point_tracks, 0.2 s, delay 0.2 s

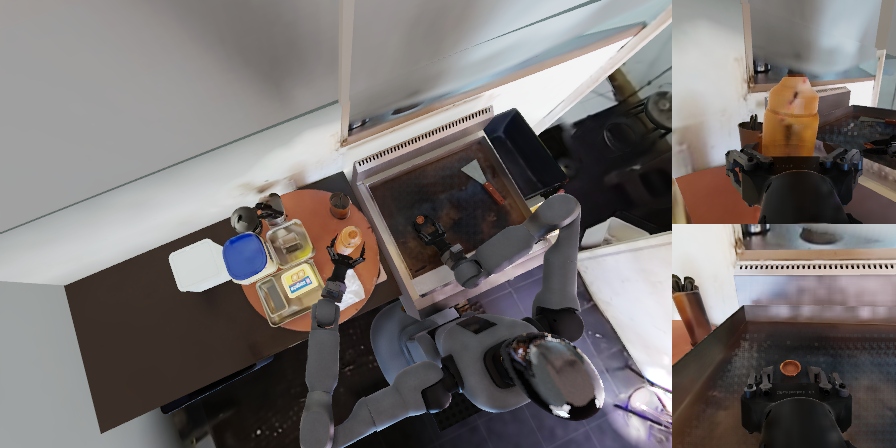R 345 -17 1374, -43 -68 59, 88 -46 11, 55. L 57 47 1249, 31 -87 38, 95 31 -7, 101. Camera 1345, 0 -23 -97
0: (438.0, 240.9, 1.303)
1: (412.3, 224.2, 1.370)
2: (428.0, 215.7, 1.378)
10: (341.6, 266.4, 1.203)
11: (366.9, 241.8, 1.244)
12: (336.0, 231.7, 1.253)

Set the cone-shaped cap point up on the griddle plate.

0: (437.5, 240.5, 1.303)
1: (411.8, 223.8, 1.370)
2: (427.5, 215.4, 1.378)
10: (341.5, 265.4, 1.202)
11: (366.8, 240.9, 1.244)
12: (335.6, 230.8, 1.252)
